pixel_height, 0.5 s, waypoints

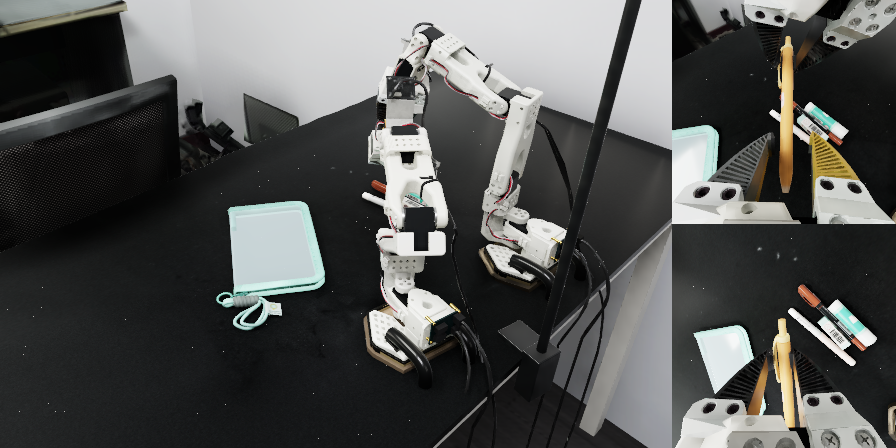R 88 438 876, -28 94 22, 96 28 0, 13. L 85 447 799, -1 59 80, 100 2 0, 27. Camera 587, 0 58 81, 100 0 0

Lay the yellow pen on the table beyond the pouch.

R395125149500500500487 L399157137500501499473
